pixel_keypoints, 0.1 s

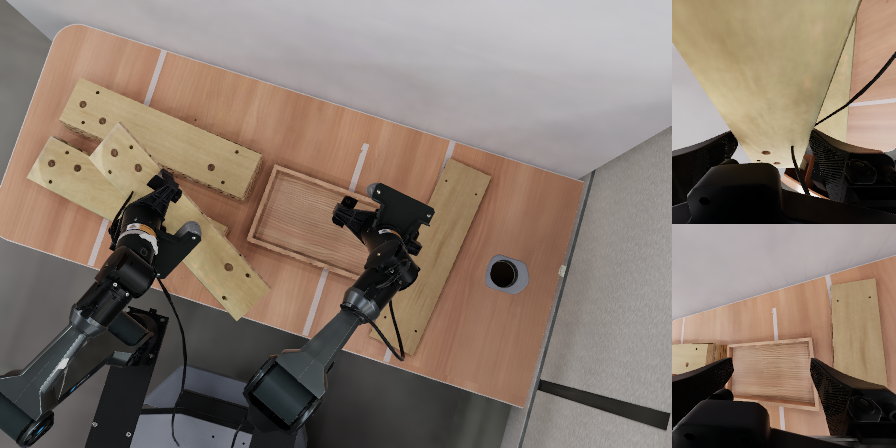R 63 -17 1382, -11 -37 92, 87 42 27, 99. L -316 -49 1327, -6 -55 83, -66 65 38, 92. Camera 1521, 0 -13 -99

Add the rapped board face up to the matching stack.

R561530514522475519582519512 L301502514295473508318429524
